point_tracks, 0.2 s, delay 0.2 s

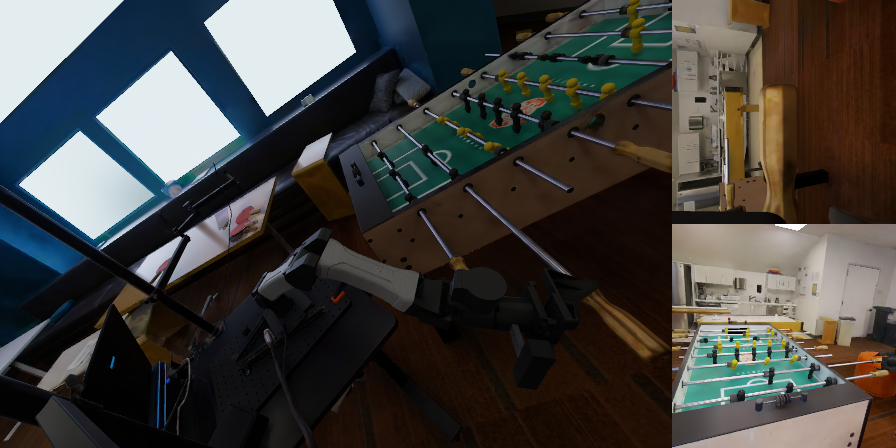R 414 127 455, 96 1 -26, 15 80 58, 73. Camera 613, -52 -69 -51
0: (500.0, 293.1, 0.487)
1: (590.5, 280.1, 0.428)
2: (569.8, 315.4, 0.482)

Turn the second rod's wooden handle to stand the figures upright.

0: (470.4, 287.0, 0.464)
1: (561.6, 270.4, 0.402)
2: (545.7, 309.7, 0.455)
